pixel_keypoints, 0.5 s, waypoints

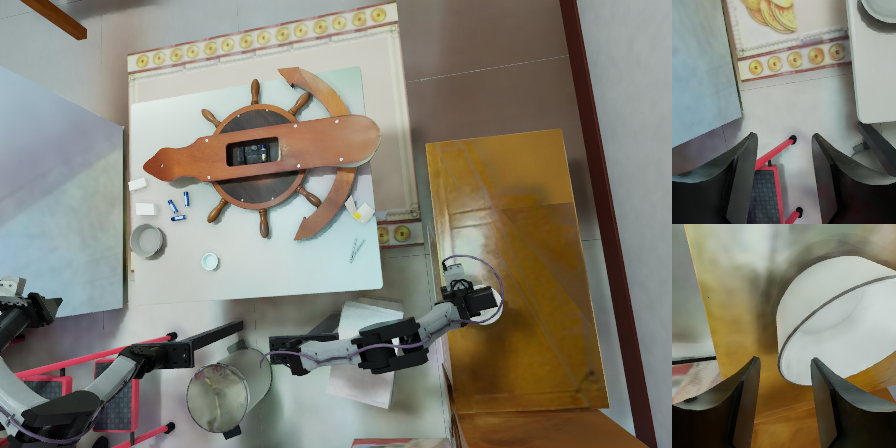R 402 268 1115, 40 8 91, 90 -25 -37, 41. L -785 206 974, 3 -55 83, 100 7 2, 44. Camera 1059, -17 -10 -98

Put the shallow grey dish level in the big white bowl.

R627639469618632473642626469 L181666500225614500204611500
